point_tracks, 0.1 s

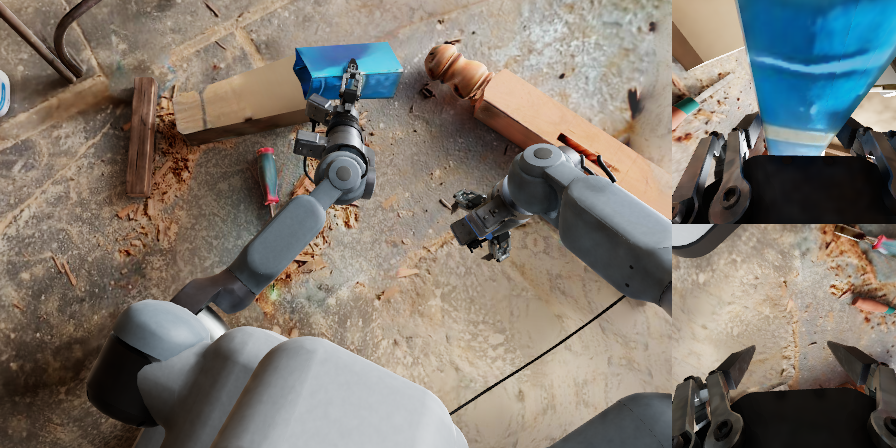R 250 22 1186, -16 29 94, -53 -83 16, 99. L 28 -303 1284, 7 -76 65, 17 -63 -76, 79. Camera 1431, 0 -19 -98
0: (492.5, 216.8, 1.073)
1: (485.0, 262.2, 1.176)
2: (449.7, 209.8, 1.196)
10: (346.0, 114.4, 1.206)
11: (353.9, 56.7, 1.246)
12: (345.1, 95.7, 1.321)

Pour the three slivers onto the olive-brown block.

0: (492.5, 216.9, 1.073)
1: (485.0, 262.3, 1.176)
2: (449.5, 209.5, 1.196)
10: (336.5, 118.2, 1.217)
11: (344.1, 64.9, 1.263)
12: (340.1, 93.8, 1.322)
